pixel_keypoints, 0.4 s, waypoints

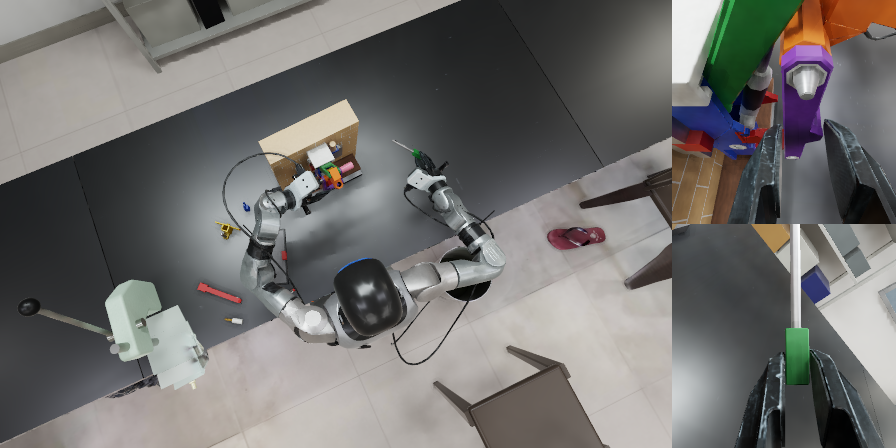R 242 -197 1135, -37 -83 41, 52 -56 -65, 13. L -32 -97 1036, 76 -31 57, 48 86 -18, 23. Camera 1189, -1 -22 -98

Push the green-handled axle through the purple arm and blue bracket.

R589439506560398484562391488 L451464500491454501485438499
